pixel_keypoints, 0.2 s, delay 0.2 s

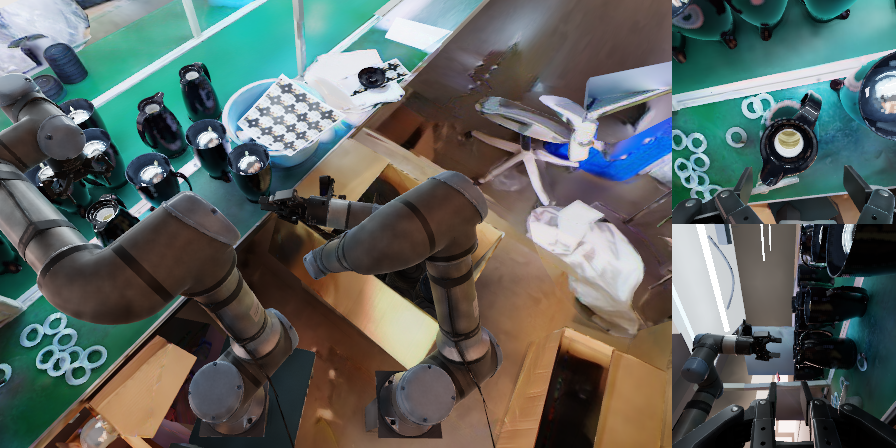R -185 -53 976, -99 -14 5, -3 51 86, 27. L -627 -80 965, -5 57 82, 73 -54 42, 88. Camera 1082, 2 -51 -86

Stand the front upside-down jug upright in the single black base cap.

R475479500428463504431476497 L233404499278438499237470499
